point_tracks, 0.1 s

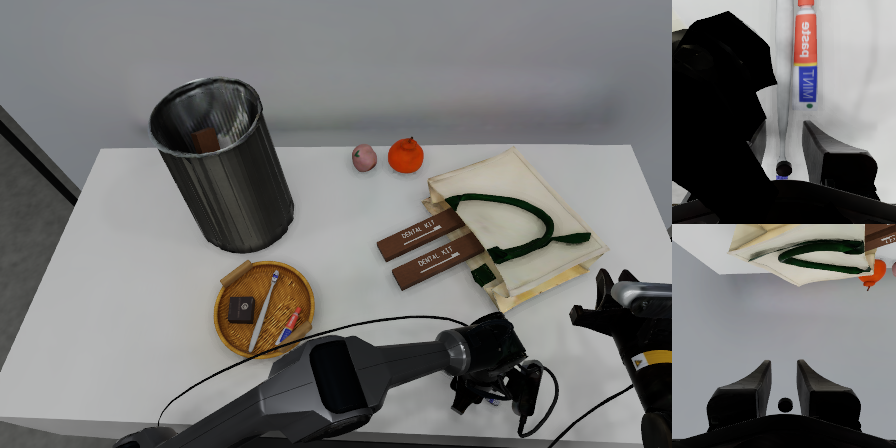R 387 78 606, 14 -63 76, -99 -8 12, 22. L 241 287 788, 7 54 84, 57 -71 41, 32. Camera 851, -8 -54 -84
0: (649.8, 354.3, 0.515)
1: (631.4, 281.5, 0.604)
2: (598.8, 278.7, 0.609)
10: (483.5, 365.2, 0.688)
11: (476.0, 370.8, 0.799)
12: (463.1, 395.4, 0.778)

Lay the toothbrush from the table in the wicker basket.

0: (649.8, 354.4, 0.515)
1: (631.4, 281.5, 0.604)
2: (598.6, 278.7, 0.609)
10: (482.2, 365.4, 0.690)
11: (470.9, 377.6, 0.795)
12: (465.1, 388.5, 0.786)
